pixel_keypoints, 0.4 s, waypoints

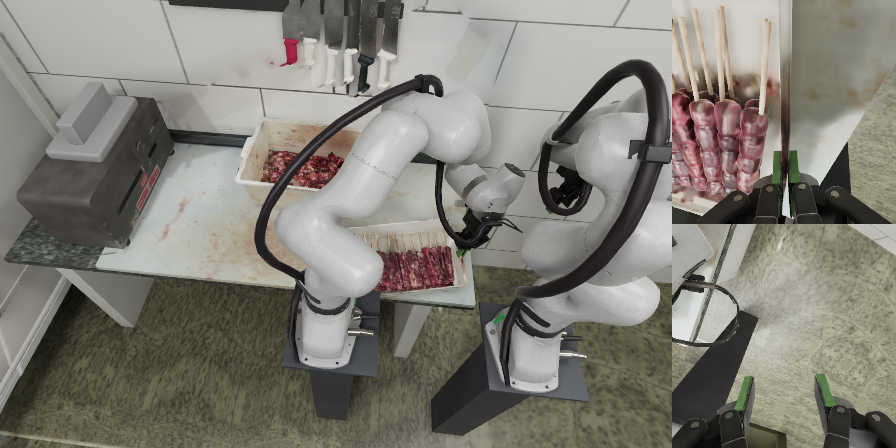R 640 -51 1151, 0 59 81, 92 -31 23, 56. L 418 96 1337, -24 72 65, 95 3 32, 8. Camera 1189, 1 -58 -81

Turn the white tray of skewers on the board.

R741431500709480499732467501 L648495514635535512630535514
